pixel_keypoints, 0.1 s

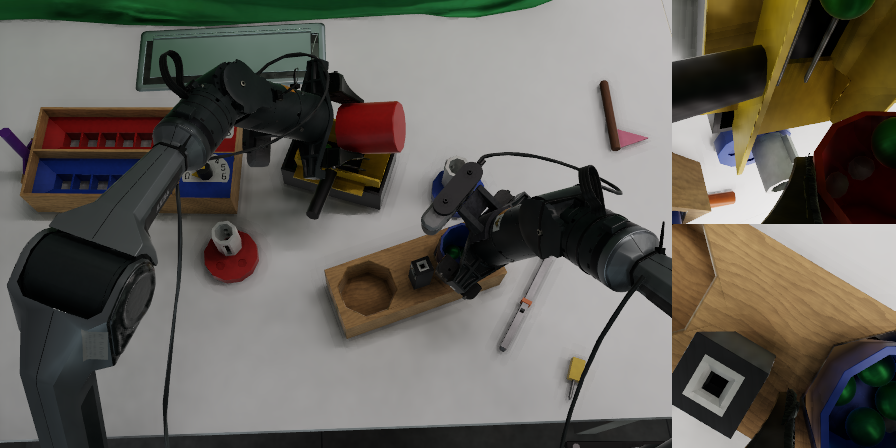R 165 32 835, -23 17 96, 64 -71 28, 85. L 20 -124 858, 65 5 76, 3 -100 4, 64. Camera 858, -4 -39 -92

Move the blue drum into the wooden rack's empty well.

R674516500603584499653492501 L432343522505320507509400501
